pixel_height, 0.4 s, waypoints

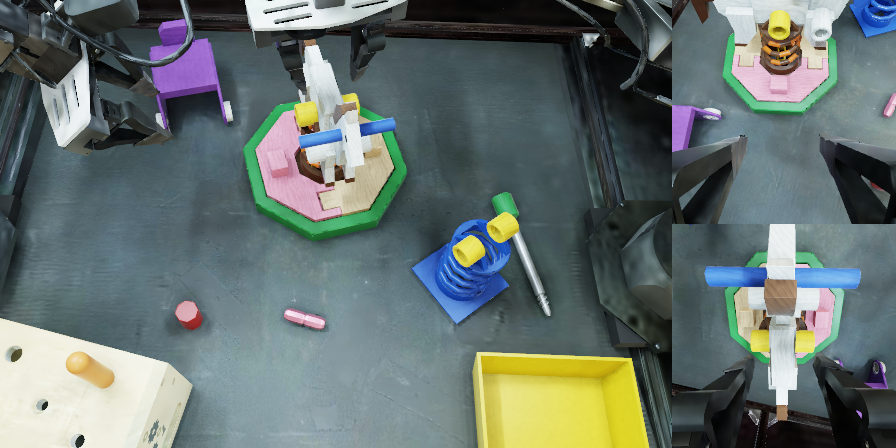R 14 492 416, 2 100 1, -96 2 -27, 50. L -167 491 364, 62 76 20, 31 -1 -95, 50. Camera 699, 4 90 44, 100 -5 0

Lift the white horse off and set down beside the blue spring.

R329071214502502502501 L156113207500500500501
